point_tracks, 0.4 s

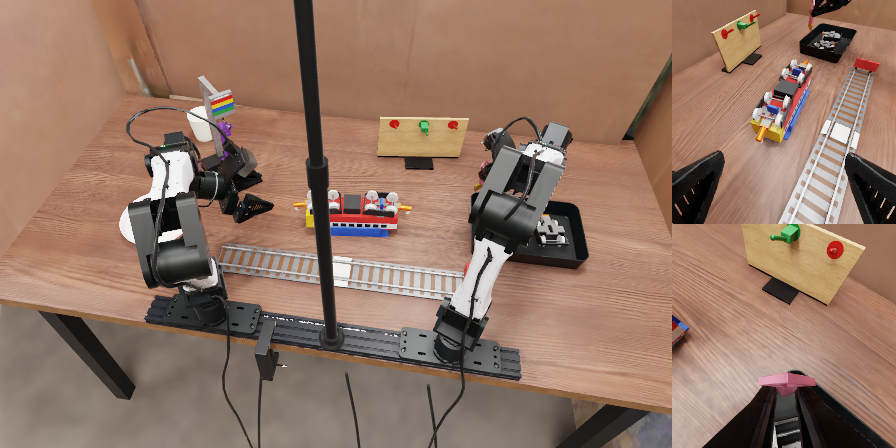R 353 -118 1118, -31 -9 95, 87 -43 25, 13. L -161 -71 1024, 83 6 56, 36 71 -61, 89. Camera 919, 0 -66 -75
0: (520.0, 173.4, 1.004)
1: (480.0, 176.8, 1.114)
2: (491.0, 171.3, 1.122)
10: (207.1, 185.3, 0.957)
11: (268.4, 208.5, 0.991)
12: (255.1, 174.6, 1.057)

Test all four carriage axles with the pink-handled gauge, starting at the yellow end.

0: (494.1, 165.9, 1.024)
1: (464.6, 167.6, 1.140)
2: (472.2, 166.0, 1.143)
10: (207.1, 185.3, 0.957)
11: (268.4, 208.5, 0.991)
12: (255.2, 174.6, 1.057)
